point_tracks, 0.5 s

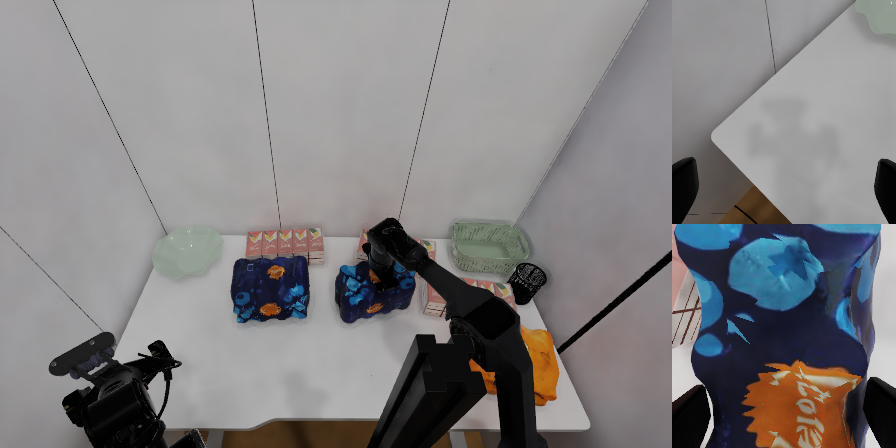R 114 130 905, 5 49 87, 27 83 -49, 84. L -373 260 595, -51 14 85, 73 -44 52, 99. Camera 891, 3 -70 -72
0: (382.0, 254.0, 0.801)
1: (372.5, 255.6, 0.931)
2: (385.5, 290.8, 0.880)
10: (122.0, 391.6, 0.493)
11: (157.6, 350.8, 0.626)
12: (85.5, 396.2, 0.564)

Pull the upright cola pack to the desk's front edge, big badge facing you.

0: (383.8, 270.6, 0.773)
1: (372.4, 278.8, 0.891)
2: (386.4, 299.1, 0.862)
10: (122.0, 391.6, 0.493)
11: (157.7, 350.8, 0.626)
12: (85.4, 396.2, 0.564)
